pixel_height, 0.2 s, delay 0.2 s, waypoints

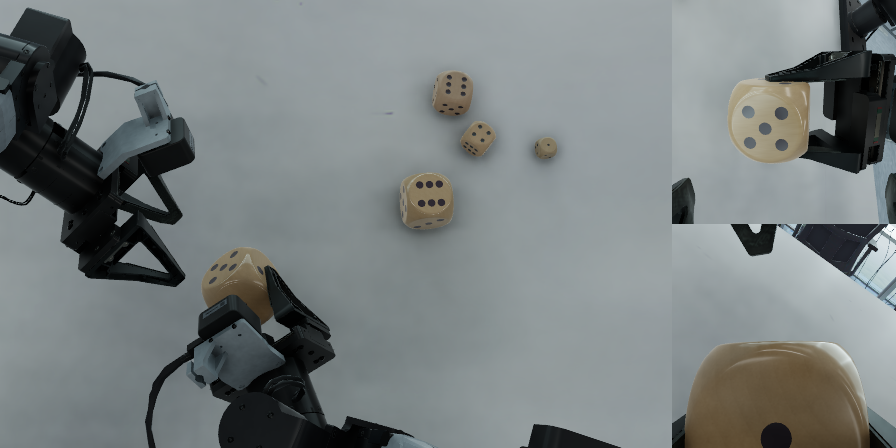R -9 879 199, -32 33 89, 77 -45 44, 60. L -80 817 236, 74 58 -36, 11 -62 -78, 93. Camera 972, 8 95 30, 100 -9 0

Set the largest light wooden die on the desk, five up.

R237292122504499513459 L173242162495500496499
